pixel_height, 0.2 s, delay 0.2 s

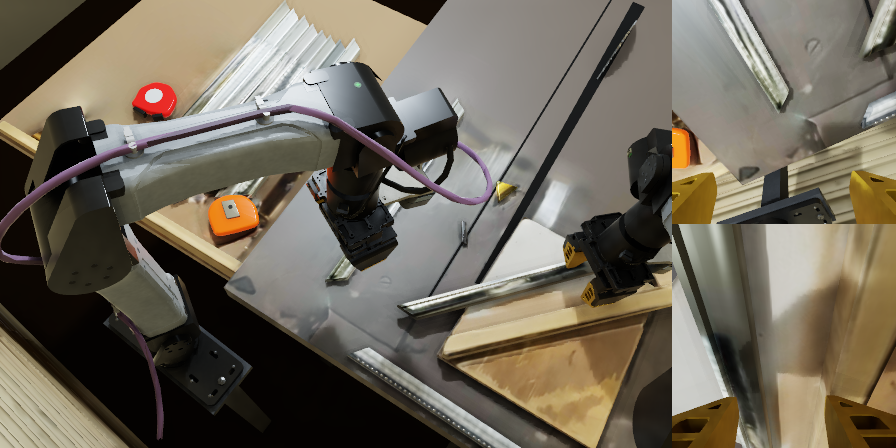R 336 759 268, -18 98 -10, 24 -6 -97, 40. L 14 655 295, -1 100 -1, 46 -1 -89, 64. Camera 817, -1 91 42, 100 1 0

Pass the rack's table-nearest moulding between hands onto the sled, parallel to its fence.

R607296107511486486501 L351230161500500500501
